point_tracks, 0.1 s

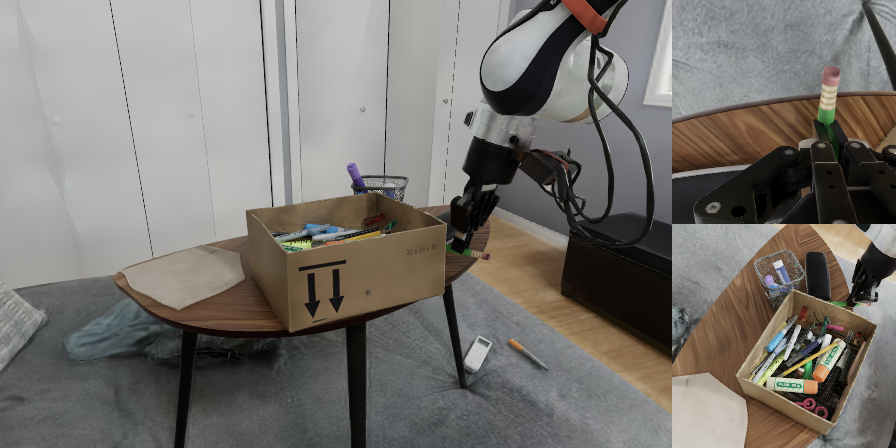R 200 32 736, -22 90 37, -64 16 -75, 7. Camera 309, -4 -95 -32
0: (486.7, 173.3, 0.691)
1: (464.5, 242.3, 0.746)
2: (457.3, 245.4, 0.726)

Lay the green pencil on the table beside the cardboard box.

0: (477.5, 177.4, 0.703)
1: (454.5, 244.8, 0.757)
2: (449.1, 247.3, 0.741)
